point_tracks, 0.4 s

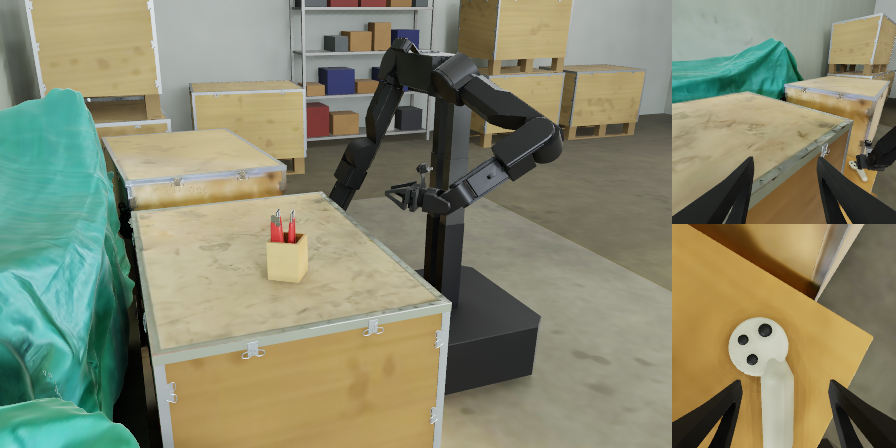R -119 106 2497, -54 60 60, 54 -30 79, 66. L 168 -98 1783, -90 -22 36, 42 -31 85, 49. Base. Camera 628, 0 -94 -34
0: (322.8, 232.3, 2.425)
1: (301.9, 252.5, 2.463)
2: (313.7, 245.7, 2.531)
10: (430.0, 199.7, 1.739)
11: (395.5, 188.4, 1.812)
12: (387.7, 194.5, 1.754)
base: (0.000, 0.000, 0.000)

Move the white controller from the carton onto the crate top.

0: (322.9, 232.8, 2.426)
1: (302.2, 253.0, 2.464)
2: (313.9, 246.1, 2.532)
10: (430.1, 199.0, 1.738)
11: (395.6, 187.7, 1.812)
12: (387.7, 194.0, 1.752)
